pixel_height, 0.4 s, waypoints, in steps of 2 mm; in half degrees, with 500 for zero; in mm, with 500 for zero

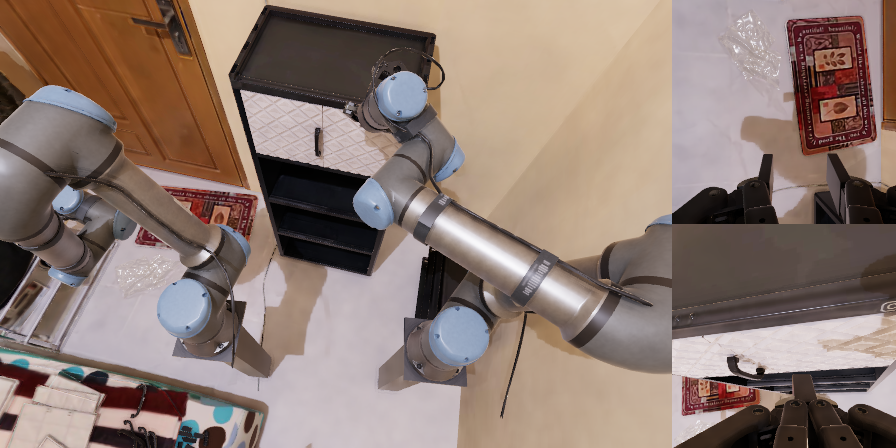R 82 685 630, -11 81 57, 93 29 -23, 0. L -686 1092 561, -15 95 27, 22 -23 95, 39. Camera 1570, 2 89 46, 100 -2 0

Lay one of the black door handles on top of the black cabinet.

R364122442500500500501 L090278180495442488501
